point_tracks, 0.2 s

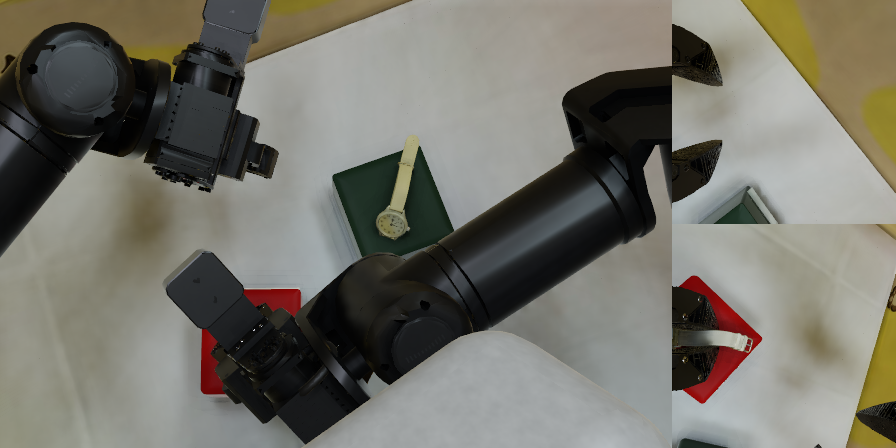R -96 106 913, -30 -10 95, 72 -67 16, 13. L -114 -72 927, -2 1 100, 96 29 1, 55. Camera 1013, 0 -22 -97
0: (267.6, 359.3, 0.799)
1: (227.9, 341.9, 0.910)
2: (252.2, 319.1, 0.915)
10: (209.0, 140.4, 0.807)
11: (258.5, 163.6, 0.928)
12: (187.6, 142.3, 0.927)

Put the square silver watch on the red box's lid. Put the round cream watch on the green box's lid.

0: (267.9, 360.8, 0.803)
1: (217.8, 353.2, 0.912)
2: (263.0, 310.7, 0.922)
10: (208.9, 140.3, 0.807)
11: (258.7, 163.7, 0.928)
12: (187.4, 142.3, 0.927)
